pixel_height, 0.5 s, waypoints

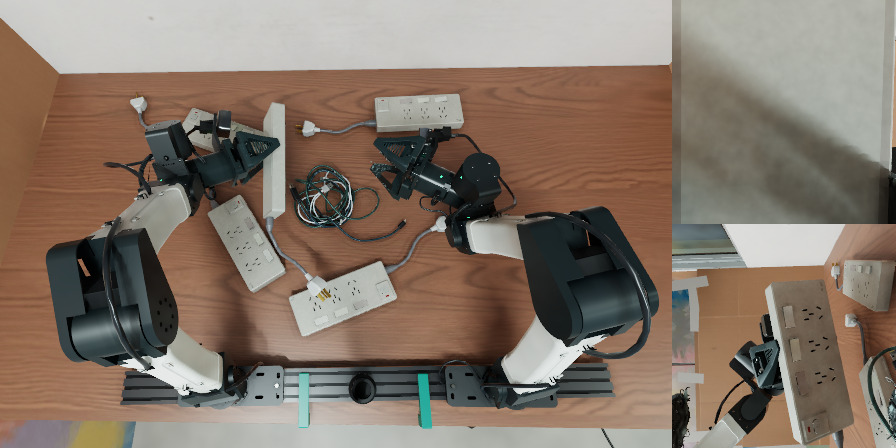R 63 600 332, -88 1 48, 0 100 -1, 92. L -151 626 362, 83 28 47, 39 -91 -14, 86. Camera 788, -3 95 32, 100 3 0

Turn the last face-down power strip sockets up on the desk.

R379157187499500500501 L332150185481502456488
